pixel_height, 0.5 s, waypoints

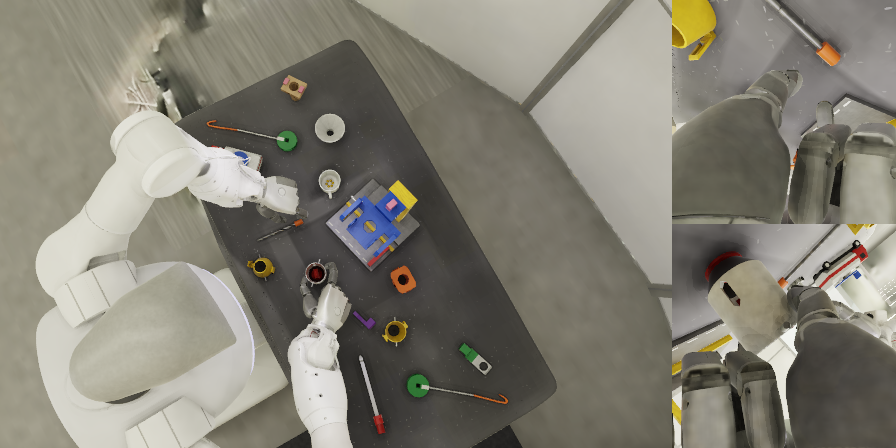R -58 1264 62, -34 70 63, -88 0 -48, 53, tips -53 -66 198, -51 -130 198, -23 -77 97, -4 -81 91, 15 -88 82. L -126 1244 216, 8 98 -18, 97 -3 25, 28, tips -44 79 197, -42 115 196, -21 75 100, -1 76 94, 18 83 84. Camera 1322, 0 99 16, 100 0 0

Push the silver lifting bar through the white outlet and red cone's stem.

R316276058500500500457t500500500i500500500 L293217072511562496503t500501500i500500500
